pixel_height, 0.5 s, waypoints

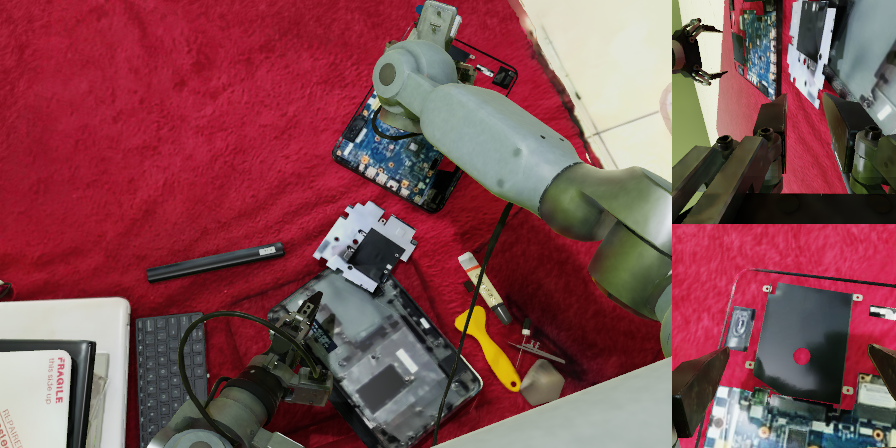R 147 1132 629, 18 83 53, 94 2 -34, 90. L -27 1088 244, 42 49 76, -20 87 -44, 23. Camera 1186, 0 95 31, 100 0 0

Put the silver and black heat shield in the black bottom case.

R438060036499501498501 L338295048500506504499
